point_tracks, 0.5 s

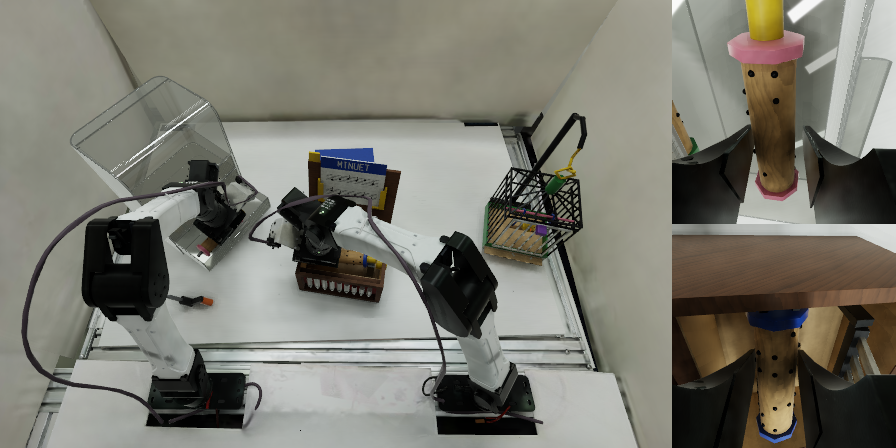R -15 74 878, -15 30 94, 14 -94 32, 34. L -306 28 968, 5 22 97, 80 57 -18, 40. Camera 882, -1 -50 -87
0: (337.5, 242.1, 0.765)
1: (328.1, 266.0, 0.869)
2: (331.4, 244.3, 0.887)
10: (200.8, 224.4, 0.851)
11: (228.1, 241.2, 0.962)
12: (211.1, 228.0, 0.973)

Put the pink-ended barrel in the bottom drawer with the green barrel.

0: (336.8, 242.3, 0.769)
1: (326.8, 258.9, 0.879)
2: (328.2, 250.9, 0.885)
10: (197.8, 218.1, 0.815)
11: (226.1, 236.3, 0.927)
12: (208.1, 222.8, 0.936)
